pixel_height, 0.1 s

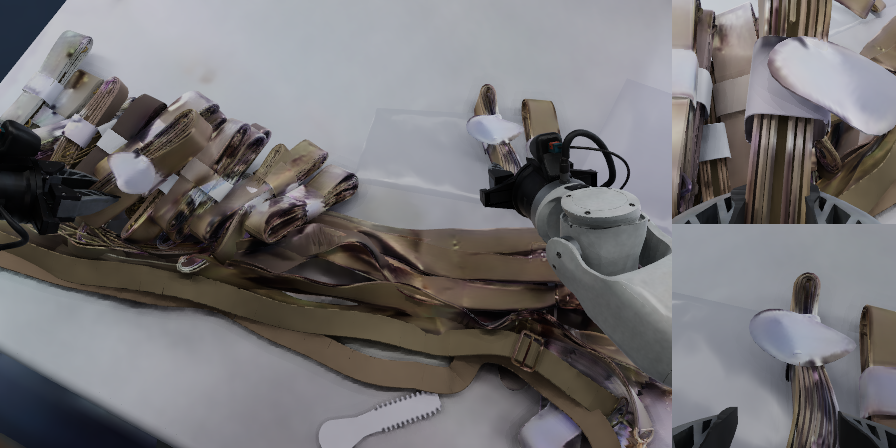R 249 807 382, -11 71 70, 98 -3 18, 46. L -292 739 313, 73 65 21, 54 -35 -76, 17. Camera 924, 0 94 35, 100 0 0

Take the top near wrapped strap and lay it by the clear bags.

R503173134503483494501 L127188186511515503483
